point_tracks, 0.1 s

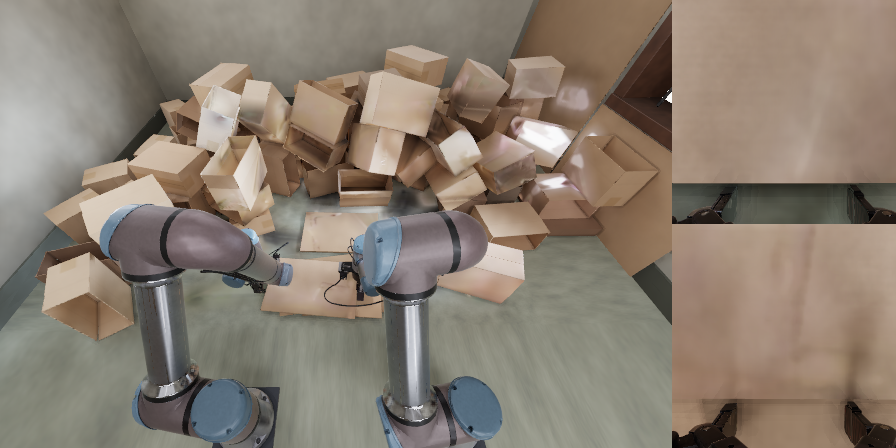R 101 270 1141, 2 66 75, 10 -75 66, 87. L -303 250 1178, 2 66 75, -11 75 -65, 88. Camera 1046, -3 -66 -75
0: (361.8, 273.8, 1.051)
1: (359.8, 301.1, 1.106)
2: (361.0, 277.7, 1.176)
10: (258.8, 267.3, 1.088)
11: (261.6, 293.9, 1.143)
12: (268.7, 271.7, 1.214)

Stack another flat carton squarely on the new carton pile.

0: (361.4, 274.3, 1.053)
1: (359.5, 301.6, 1.107)
2: (360.7, 278.3, 1.178)
10: (259.2, 267.2, 1.090)
11: (262.1, 293.9, 1.145)
12: (269.1, 271.6, 1.215)
